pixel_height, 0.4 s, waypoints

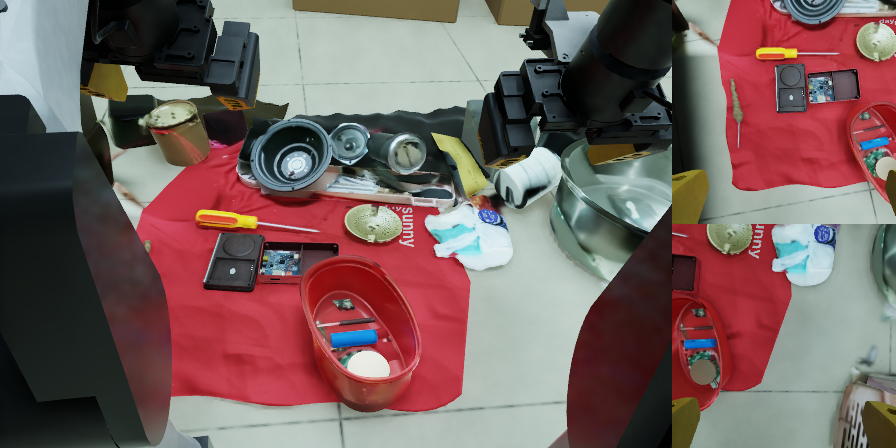R 198 263 406, -3 91 41, 100 -1 9, 82. L -134 224 431, 3 87 50, 100 2 -9, 94. Camera 551, 2 66 76, 100 -3 0

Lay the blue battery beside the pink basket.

R447213212487416495474
